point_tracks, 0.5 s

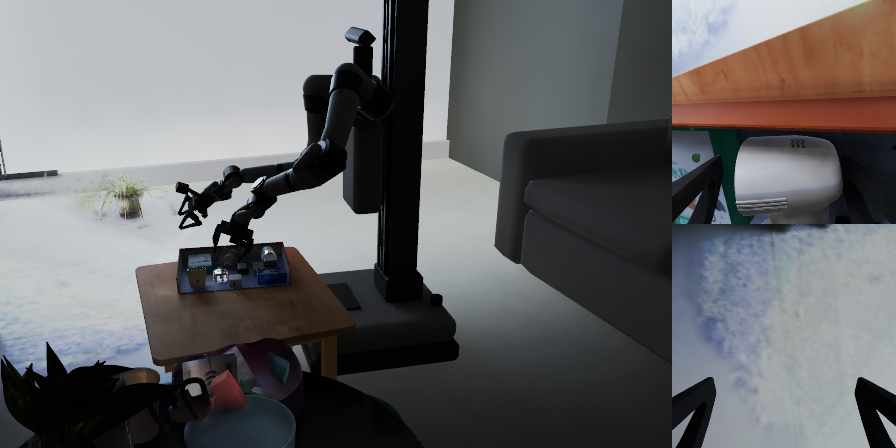R -538 -15 2324, -77 61 19, -22 -53 82, 89. L -331 92 2036, -37 81 45, 93 32 18, 74. Base. Camera 820, 0 -94 -34
0: (206.9, 198.4, 2.302)
1: (182.2, 228.0, 2.280)
2: (181.2, 211.6, 2.369)
10: (239.7, 222.1, 1.982)
11: (242.5, 259.0, 2.045)
12: (212.8, 249.2, 2.028)
base: (0.000, 0.000, 0.000)

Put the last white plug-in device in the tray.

0: (206.9, 198.3, 2.302)
1: (182.2, 227.9, 2.280)
2: (181.2, 211.6, 2.369)
10: (248.1, 201.1, 1.953)
11: (250.1, 238.9, 2.018)
12: (220.0, 228.1, 2.001)
base: (0.000, 0.000, -0.001)
